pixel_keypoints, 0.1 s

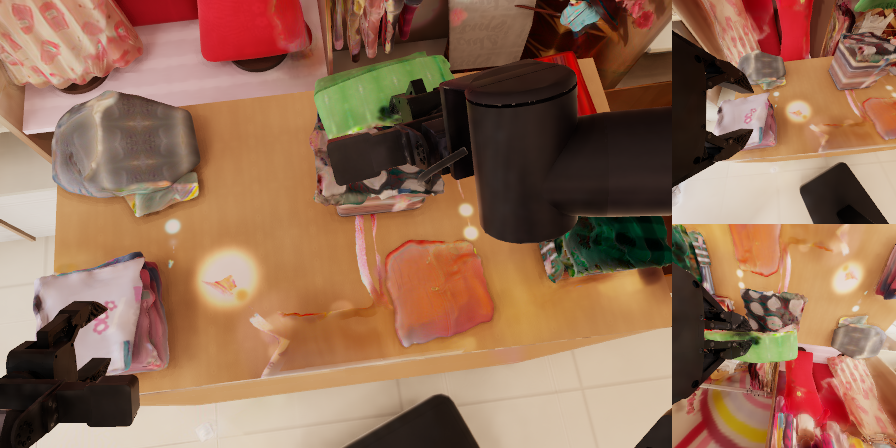R 89 -146 734, -14 -28 95, -24 -92 -30, 14. L -332 155 754, 3 -17 99, 0 99 17, 69. Camera 1004, -2 -32 -95

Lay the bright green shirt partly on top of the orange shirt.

R619380467578376466572355471 L218721500267712501263618500
